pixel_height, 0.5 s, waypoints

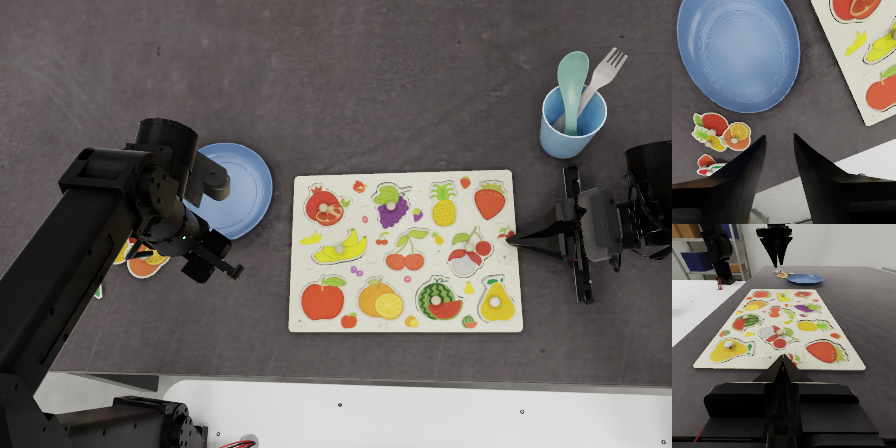R 123 829 264, -93 37 1, 2 0 100, 0. L -278 771 246, -6 100 3, 82 7 -57, 33. Camera 842, -12 93 34, 99 13 0

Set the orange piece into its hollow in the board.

R518243005499501495500 L135250046507438502501
